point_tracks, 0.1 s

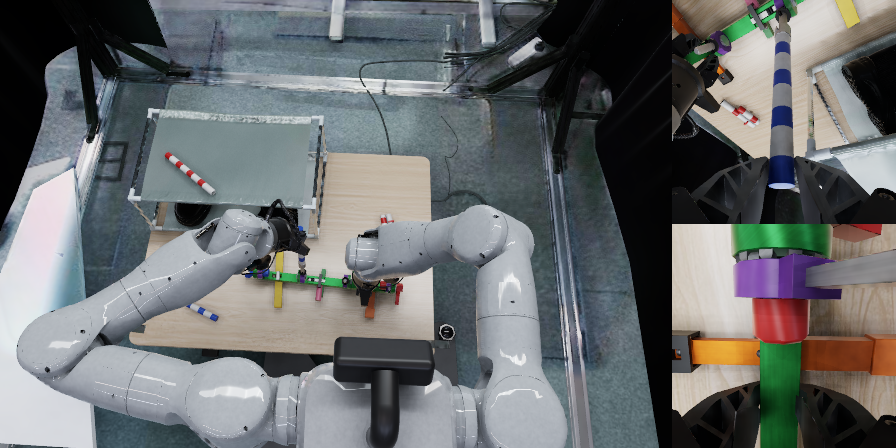R 69 164 1318, -1 38 92, -11 92 -38, 22. L -83 16 1122, 39 -6 92, -82 -49 31, 16. Camera 1304, 0 -38 -92
0: (364.9, 272.4, 1.207)
1: (362.8, 278.0, 1.326)
2: (361.3, 293.2, 1.310)
10: (272.6, 235.2, 1.012)
11: (293.0, 227.2, 1.128)
12: (305.6, 235.0, 1.116)

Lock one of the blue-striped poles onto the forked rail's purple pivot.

0: (364.9, 272.5, 1.207)
1: (362.5, 280.4, 1.324)
2: (361.5, 290.9, 1.313)
10: (272.7, 237.9, 1.020)
11: (295.7, 231.5, 1.133)
12: (302.7, 235.8, 1.127)
